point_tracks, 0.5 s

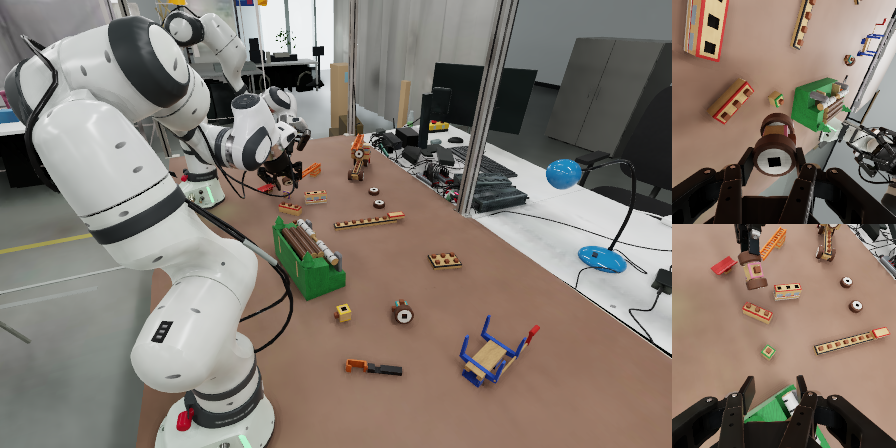R -158 -126 1090, 16 47 87, 99 -12 -11, 53. L -206 -236 1362, 4 92 -38, 42 -36 -83, 51. Camera 716, 0 -85 -53
0: (276.1, 162.0, 0.986)
1: (276.7, 186.8, 1.094)
2: (298.5, 183.8, 1.086)
10: (285.8, 141.7, 1.407)
11: (288.0, 161.7, 1.332)
12: (282.8, 170.5, 1.391)

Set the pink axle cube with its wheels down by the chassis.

0: (273.5, 164.1, 0.998)
1: (276.5, 188.0, 1.108)
2: (297.7, 184.9, 1.095)
10: (294.4, 149.8, 1.357)
11: (291.0, 170.3, 1.282)
12: (290.6, 175.3, 1.309)
